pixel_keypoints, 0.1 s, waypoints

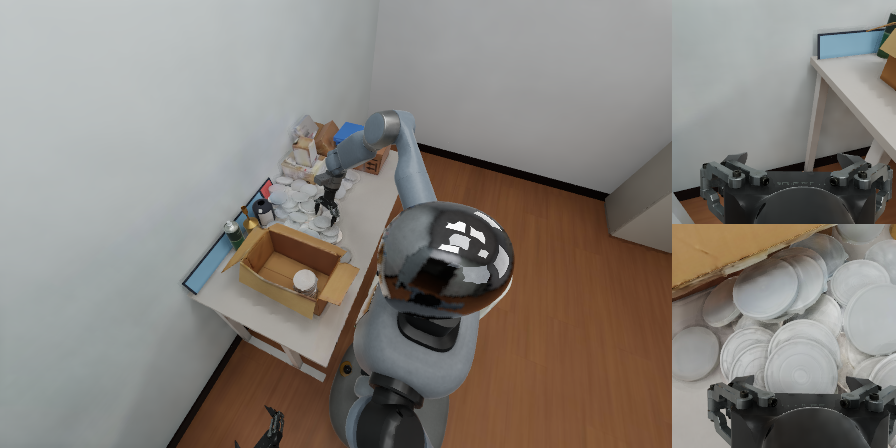R -57 -14 1271, -21 80 56, -67 -54 51, 103. L -240 557 780, -62 -8 78, 64 -62 45, 103. Camera 1071, 0 -60 -80

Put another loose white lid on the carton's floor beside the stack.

R492464502495507505479488499
